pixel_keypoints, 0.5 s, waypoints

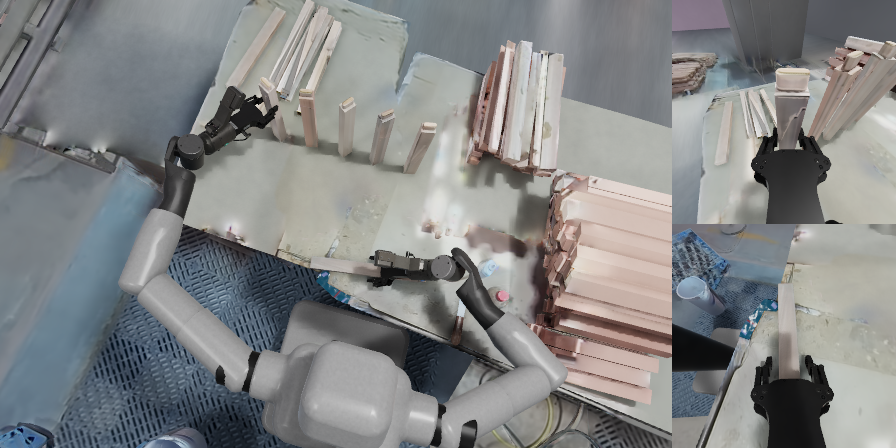R 107 133 1422, -70 6 71, 13 -97 21, 61. L -181 -324 1314, 66 -58 48, 71 69 -15, 36. Camera 1447, 0 -22 -98

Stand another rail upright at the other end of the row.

R568568505535573509536562500 L401354505444338504423309507
